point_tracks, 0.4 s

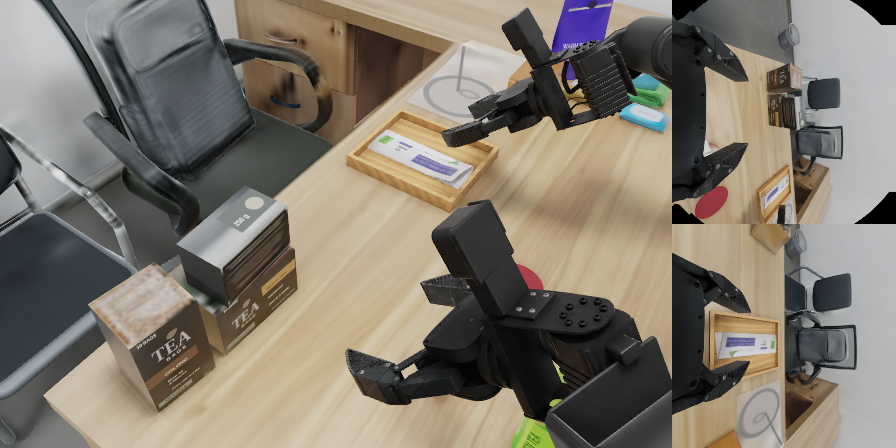R 204 -167 962, -61 12 78, 61 -56 56, 90. L 45 100 586, -56 0 83, 71 -52 47, 108. Camera 685, 0 -70 -71
0: (519.4, 103.8, 0.868)
1: (441.2, 140.1, 0.931)
2: (473.1, 109.6, 0.993)
10: (468.1, 341.7, 0.487)
11: (420.1, 285.7, 0.617)
12: (335.7, 361.9, 0.556)

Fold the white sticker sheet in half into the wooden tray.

0: (526.9, 101.4, 0.865)
1: (447.1, 138.8, 0.926)
2: (480.2, 106.8, 0.991)
